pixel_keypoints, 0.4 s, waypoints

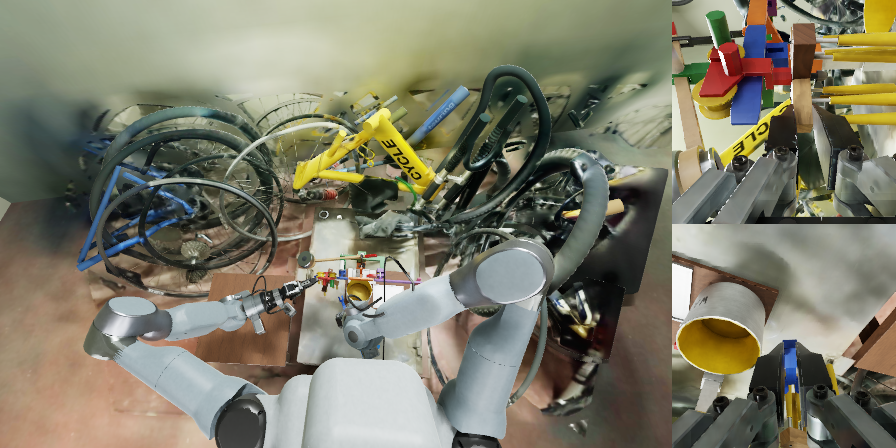R 33 285 1007, -12 14 98, -93 32 -16, 9. L -65 188 1041, 92 -36 16, 2 43 90, 12. Camera 1187, -1 -46 -89

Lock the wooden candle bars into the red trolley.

R512632501508620500503624501 L447604500481584495481582505
